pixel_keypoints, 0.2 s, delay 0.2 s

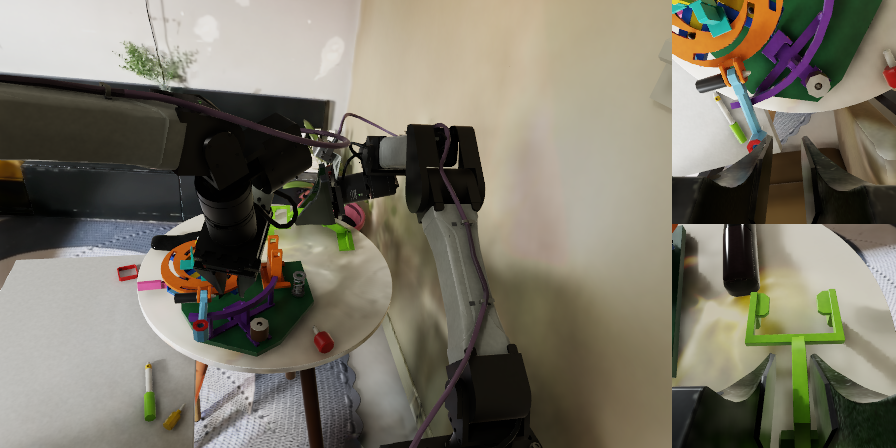R -72 -19 962, -98 19 2, -9 -53 85, 27. L -138 80 635, -8 50 86, 98 19 -2, 23. Camera 560, 11 -83 -55

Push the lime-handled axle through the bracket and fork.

R523464500465491498465470503 L346564401373613429341610417
